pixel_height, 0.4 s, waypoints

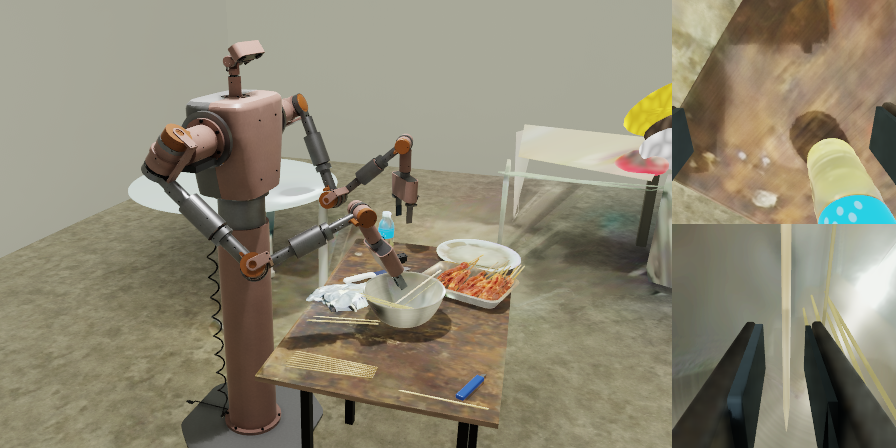R 196 791 1646, 48 87 16, 32 0 -95, 16. L 256 751 2144, 2 100 3, 36 3 -93, 78. Camera 890, 0 34 94, 100 0 0

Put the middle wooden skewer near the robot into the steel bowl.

R398260178500500500530 L404216139500500500500
